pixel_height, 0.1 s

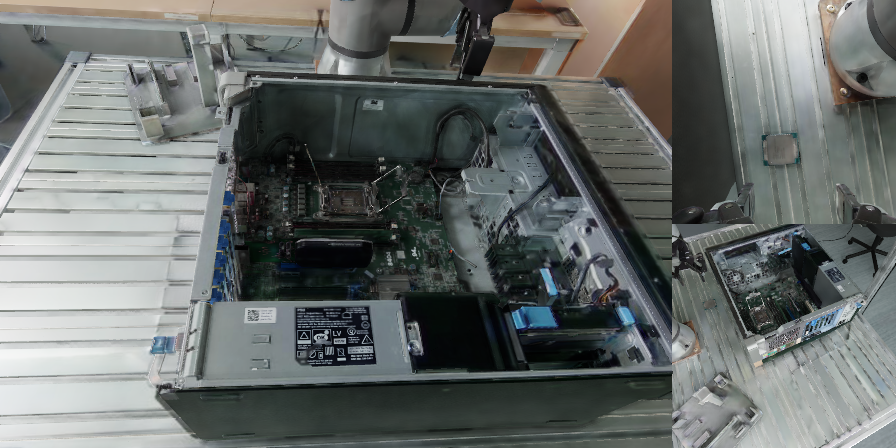R 232 366 613, 0 100 0, 11 0 99, 64. Camera 494, 7 78 62, 100 -8 0

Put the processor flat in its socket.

R459082114500489500501
